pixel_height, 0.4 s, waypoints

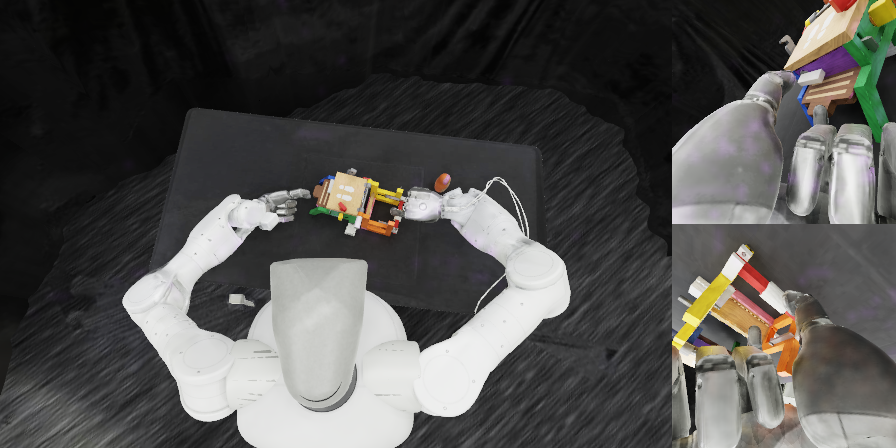R 198 1204 412, -24 91 33, 91 33 -25, 40, tips -48 -71 200, -46 -120 200, -24 -78 98, -3 -82 92, 18 -87 80. L -97 1180 456, 99 0 16, -2 99 13, 37, tips -47 71 198, -47 117 199, -25 75 101, -5 78 96, 15 80 86. Camera 1288, -1 96 30, 100 1 0

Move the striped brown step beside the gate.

R404211085500500500503t500500500i500501500r500500500 L308202059486491496499t500499500l500500500
